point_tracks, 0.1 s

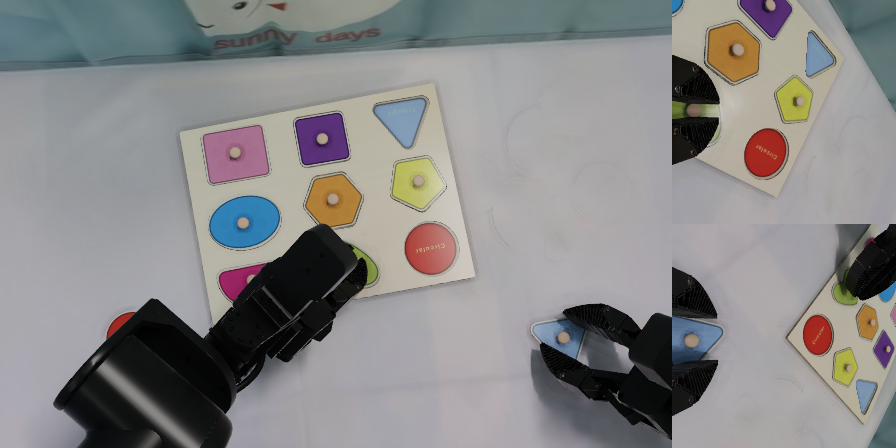R 243 120 918, -52 -24 82, 60 -79 14, 37. L 11 43 932, 47 -30 83, 68 72 -13, 12. Camera 952, 0 -18 -98
0: (657.9, 381.0, 0.819)
1: (549.8, 358.6, 0.914)
2: (579.9, 315.0, 0.922)
10: (289.2, 305.2, 0.832)
11: (356.6, 274.4, 0.930)
12: (336.4, 252.9, 0.934)

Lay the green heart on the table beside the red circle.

0: (663.0, 380.9, 0.812)
1: (553.6, 358.3, 0.906)
2: (584.2, 314.3, 0.915)
10: (289.0, 306.2, 0.829)
11: (353.4, 271.6, 0.927)
12: (339.6, 256.9, 0.930)
